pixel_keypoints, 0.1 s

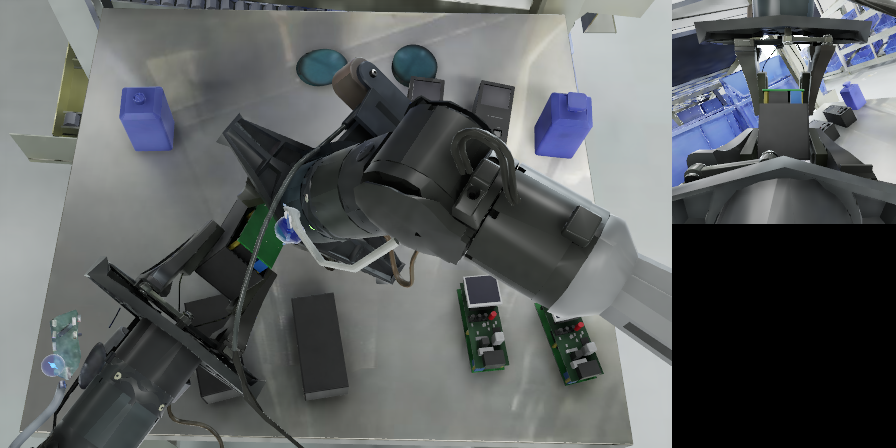R -46 -9 562, -43 7 90, -71 -64 -29, 34. L -83 29 568, 55 -76 35, 71 64 29, 40. Camera 712, 2 -41 -91

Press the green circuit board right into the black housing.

R517464507457504495439480512 L303741499409569488391545509
